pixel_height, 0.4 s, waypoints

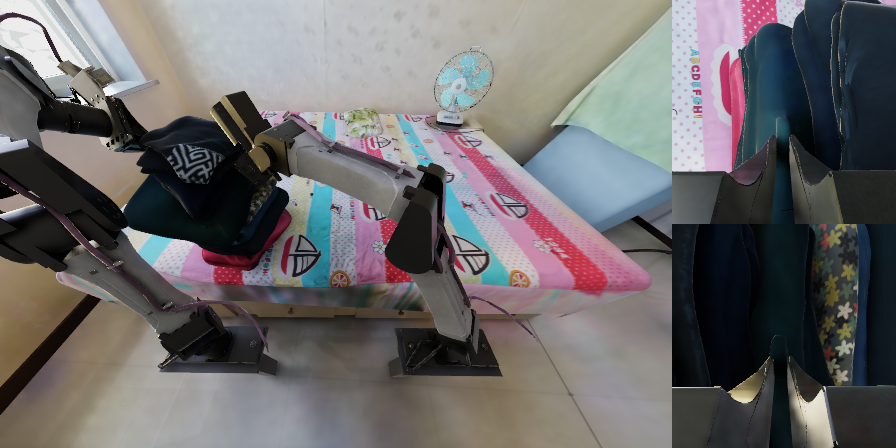R -226 285 437, -39 50 77, 67 73 -14, 9. L -465 231 482, 30 52 80, 92 -38 -10, 10. Camera 567, 0 75 67, 100 0 0

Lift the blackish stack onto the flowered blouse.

R256175273507505495491 L172160295495506489490
